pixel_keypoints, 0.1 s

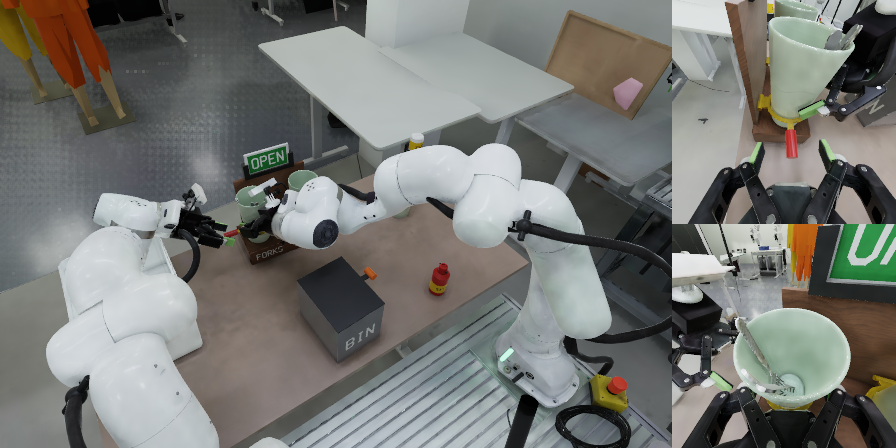R -238 -17 1208, -62 -10 77, 70 -51 50, 83. L -306 33 1199, 79 22 57, 44 44 -78, 83. Camera 982, 1 -70 -72

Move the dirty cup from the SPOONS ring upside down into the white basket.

R446504490 L345501486
